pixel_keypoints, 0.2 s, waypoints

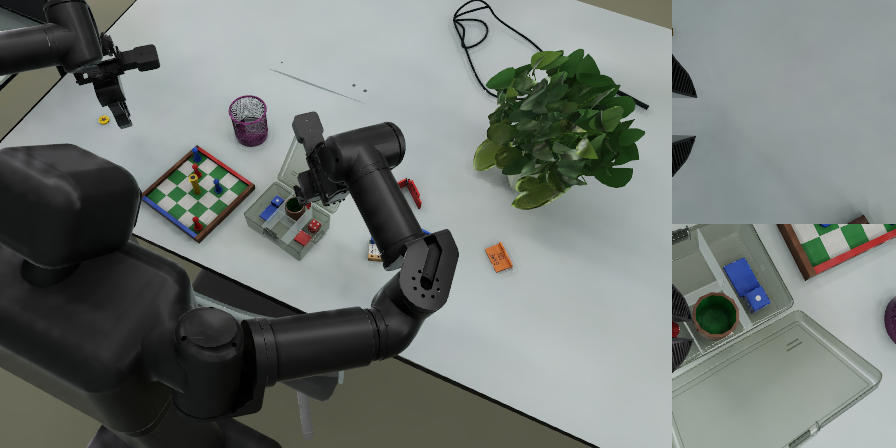R -57 -56 1333, -24 19 95, 91 -30 29, 11. L -498 -248 1492, 1 46 89, 33 83 -44, 25. Camera 1236, 0 -51 -86

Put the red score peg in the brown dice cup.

R483434504468458505476455503 L266286504284344505281327503
